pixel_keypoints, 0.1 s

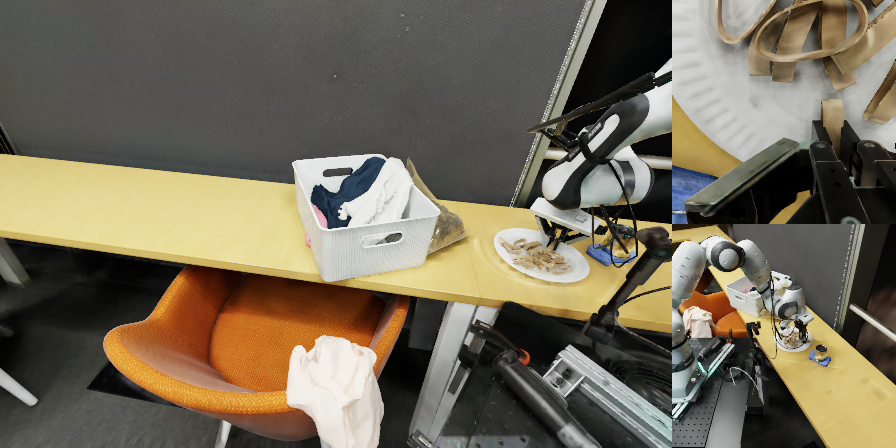R 603 56 903, 12 74 66, -67 -43 61, 13. Camera 548, 3 -83 -55

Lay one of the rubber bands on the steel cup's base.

R732476495721529499713524491
